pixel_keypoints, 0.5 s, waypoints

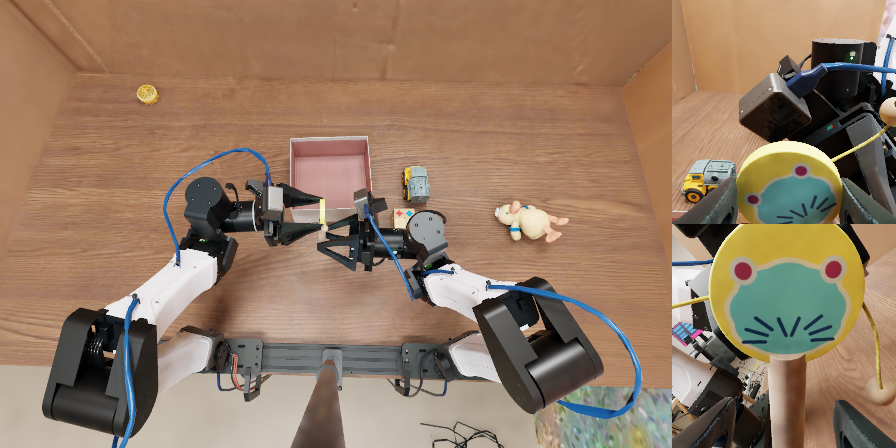R -22 29 665, -100 -4 1, 3 -51 86, 48. L -34 -19 636, 100 -4 3, 5 94 -34, 48. Camera 843, 1 -32 -95

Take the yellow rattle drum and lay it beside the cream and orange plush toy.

R552526501488536505490508497 L414488500482494512480475489
